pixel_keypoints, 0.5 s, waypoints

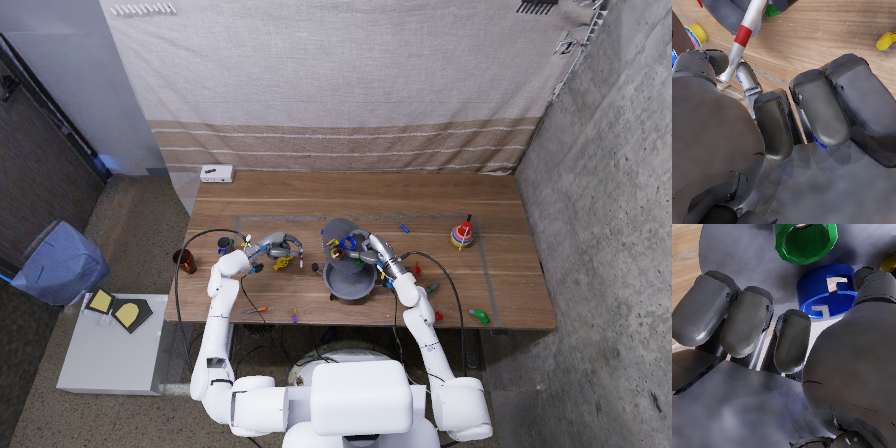R 50 75 1360, -89 4 45, -23 81 -53, 50, tips -54 -135 234, -54 -196 235, -22 -142 136, 2 -144 130, 17 -149 127. L -122 100 1378, 83 49 27, -2 -46 89, 7, tips -67 161 210, -66 176 212, -40 150 120, -16 154 117, 1 158 112. Camera 1402, -2 -54 -84

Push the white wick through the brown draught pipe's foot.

R546531500515527491513536509t500500500i500501500r500500500 L444520506478522478478523483l500500500
